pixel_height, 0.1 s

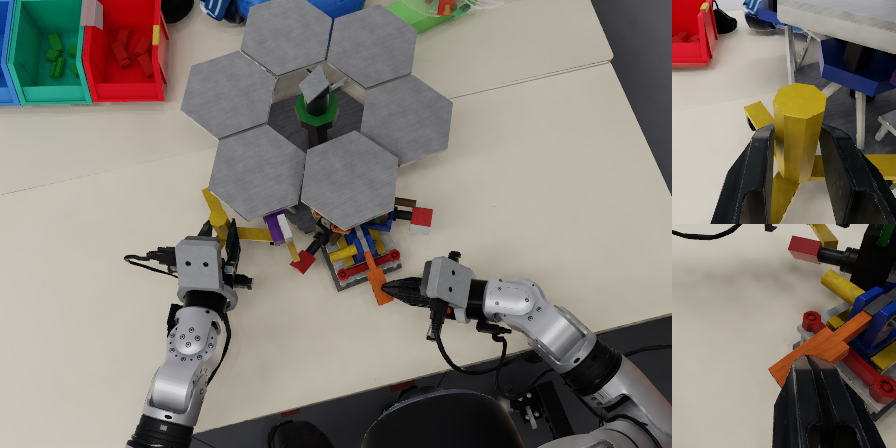R 70 854 191, -91 37 20, 21 0 98, 0. L -146 828 267, 9 26 96, 100 -3 -8, 23. Camera 929, 0 95 31, 100 0 0

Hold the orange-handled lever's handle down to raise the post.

R391290071498500498500 L228225088500500502477
